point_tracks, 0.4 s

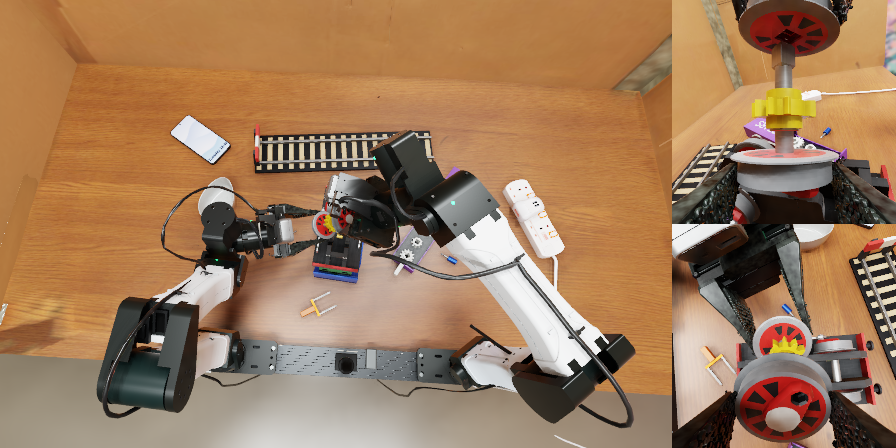R 24 -9 666, -56 12 82, 23 -93 30, 47. L -36 5 742, 99 -14 9, 15 98 -11, 47. Camera 901, 1 -31 -95
0: (396.7, 208.2, 0.567)
1: (345.4, 236.9, 0.656)
2: (353.7, 201.6, 0.676)
10: (256.3, 235.2, 0.732)
11: (320.2, 243.6, 0.739)
12: (315.4, 209.9, 0.746)

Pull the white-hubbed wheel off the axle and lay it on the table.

0: (399.6, 207.4, 0.559)
1: (346.4, 230.3, 0.648)
2: (352.4, 203.8, 0.662)
10: (256.4, 234.9, 0.732)
11: (319.5, 238.4, 0.741)
12: (315.7, 213.5, 0.747)
